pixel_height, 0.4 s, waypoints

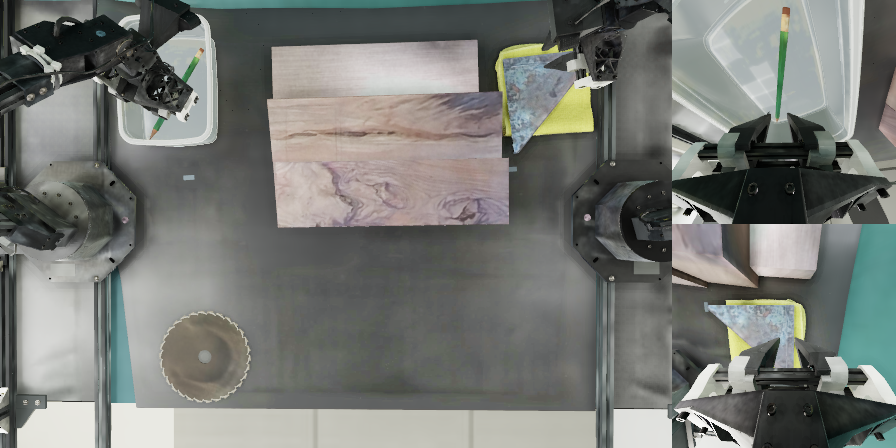R 331 807 268, -34 94 -6, -11 2 99, 24. L -306 809 188, -9 98 -18, 91 0 -42, 27. Camera 857, -2 100 -1, 100 2 0

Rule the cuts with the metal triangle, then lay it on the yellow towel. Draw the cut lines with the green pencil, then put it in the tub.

R574044127502500501501 L139089136502500499501
